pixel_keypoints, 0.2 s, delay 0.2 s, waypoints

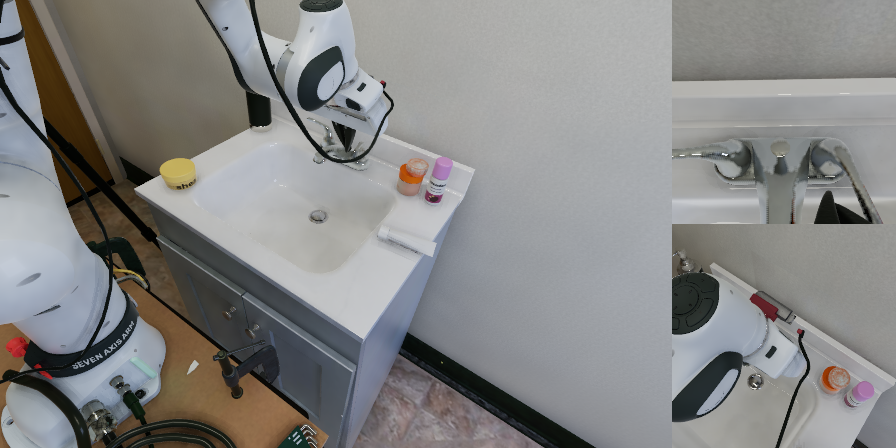R 32 -191 843, 16 46 87, 82 43 -38, 0. Camera 523, 6 -72 -69

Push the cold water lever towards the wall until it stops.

R526337492528389494535393493
